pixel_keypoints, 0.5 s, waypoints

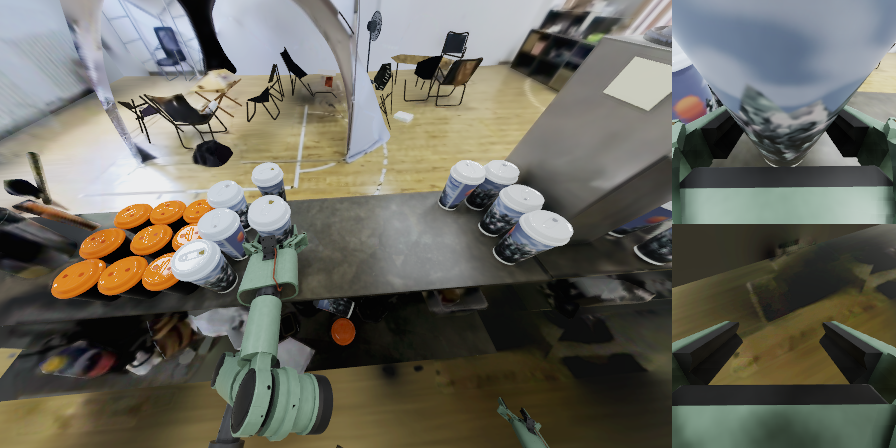R 808 835 871, 28 -11 95, 92 30 -24, 75. L -148 19 482, -17 -52 84, 98 -16 10, 68. Base. Camera 483, -1 -61 -79

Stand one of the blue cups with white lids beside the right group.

R691813500 L453546524472498517442503524 B500500502
